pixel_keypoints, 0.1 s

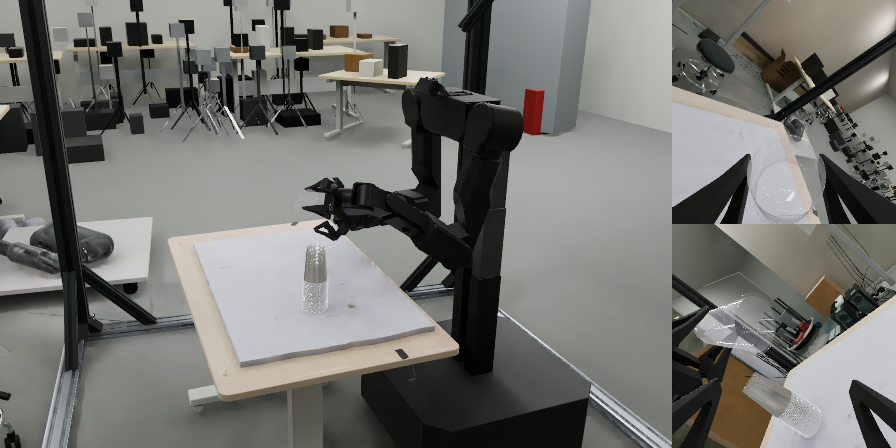R -32 -15 1953, -76 7 -64, -47 62 62, 99. L -77 -69 1818, -94 -1 34, 12 -94 32, 52. Camera 847, 0 -94 -34

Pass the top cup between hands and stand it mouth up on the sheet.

R521482499498458502481506501 L511468514473448510469481517
